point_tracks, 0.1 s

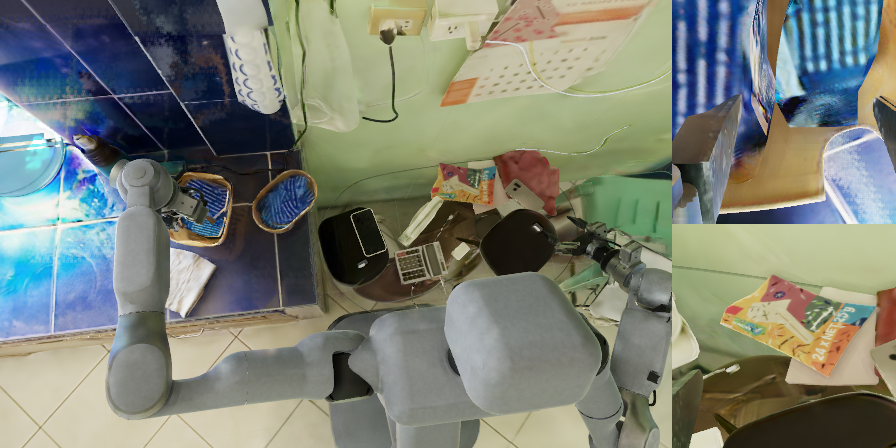R 638 2 1235, -40 -51 76, 87 -48 14, 88. L -377 -25 1090, -6 16 99, -38 91 -17, 56. Camera 1569, 0 -25 -97
0: (591.4, 247.3, 1.144)
1: (541.0, 233.5, 1.228)
2: (570.7, 215.7, 1.243)
10: (173.9, 204.7, 0.972)
11: (182.3, 228.0, 1.084)
12: (195.3, 201.0, 1.097)

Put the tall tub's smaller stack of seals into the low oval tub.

10: (177.2, 209.7, 0.997)
11: (184.6, 232.7, 1.107)
12: (197.6, 206.4, 1.122)
